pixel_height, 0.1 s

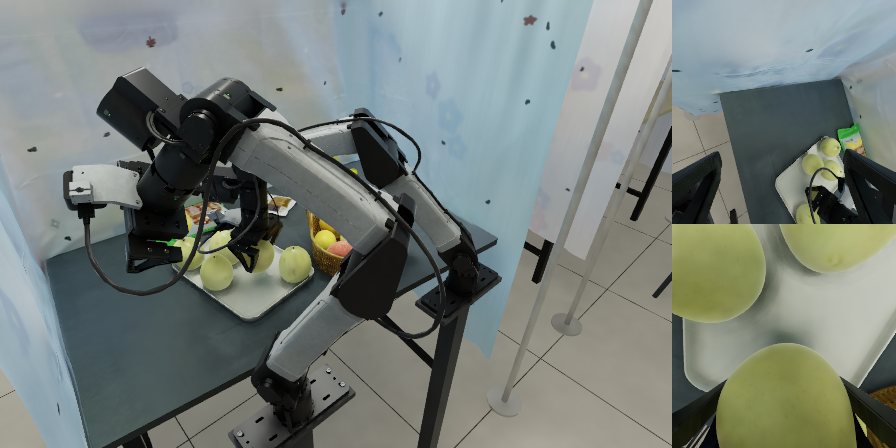R -179 641 784, -5 100 -1, 39 3 92, 76. L -277 359 487, -64 76 14, -31 -42 86, 98. Camera 719, 0 58 82, 100 1 0

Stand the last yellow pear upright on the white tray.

R256256080500501502490 L132235360500500500499
